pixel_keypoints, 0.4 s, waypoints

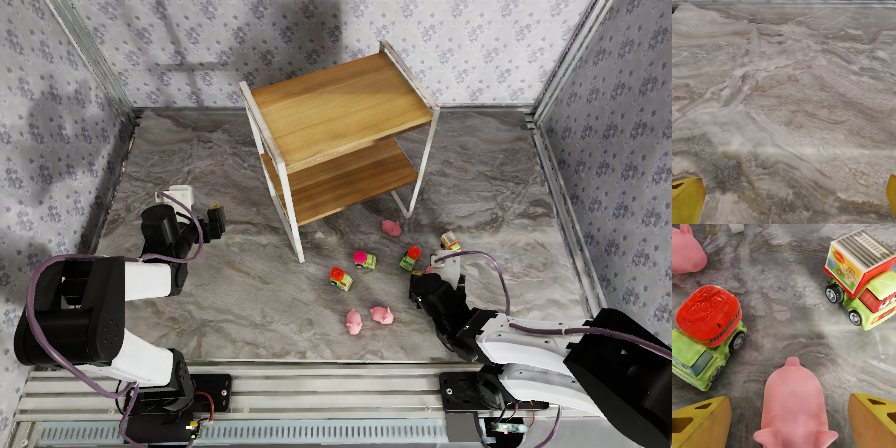R 214 116 895, 3 -40 92, 100 2 -2, 57. L -324 -30 925, -3 -54 84, 100 -5 0, 93. Camera 852, -1 -50 -86

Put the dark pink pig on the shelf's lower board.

R608626500582577500610579500 L344526500
